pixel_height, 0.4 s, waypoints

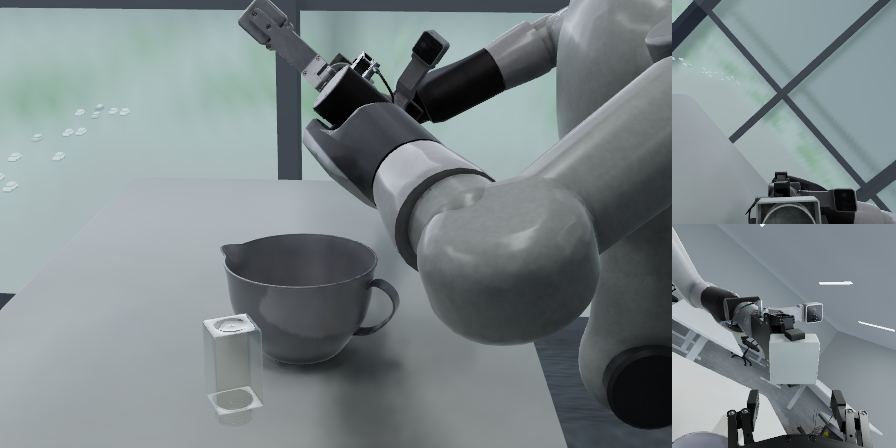R 26 236 1265, -28 -32 -90, -71 -57 42, 68. L 9 205 1192, -7 5 100, 65 -76 8, 57. Camera 568, 0 32 95, 100 0 0

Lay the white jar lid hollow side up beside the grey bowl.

R356105318500503499501 L343084363500500500460
